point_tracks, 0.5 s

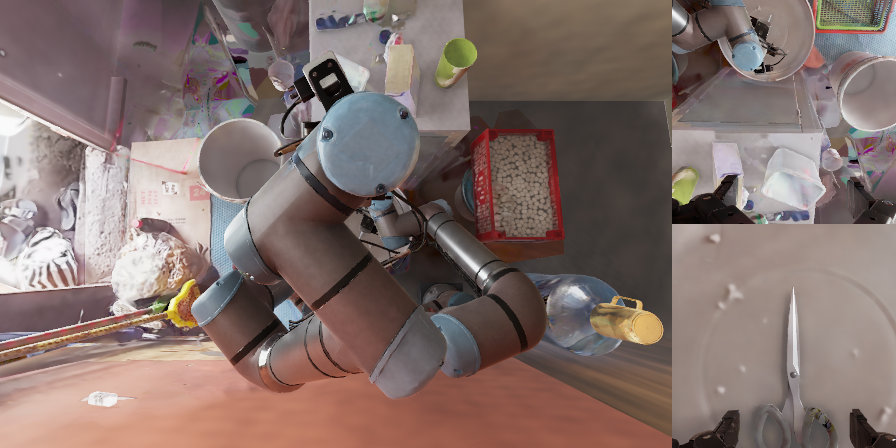R 128 -32 1197, 0 14 99, -91 -40 6, 87. L 24 -159 520, 0 -33 94, -100 -1 -1, 88. Camera 1396, 0 -14 -99
0: (372.6, 209.9, 1.078)
1: (381.7, 221.2, 1.194)
2: (356.3, 210.2, 1.200)
10: (354.6, 133.5, 0.407)
11: (318.5, 128.8, 0.520)
12: (382.4, 129.8, 0.520)

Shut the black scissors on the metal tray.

0: (373.5, 207.9, 1.080)
1: (382.6, 219.4, 1.196)
2: (357.1, 208.3, 1.202)
10: (354.6, 133.5, 0.407)
11: (318.5, 128.9, 0.520)
12: (382.4, 129.8, 0.520)
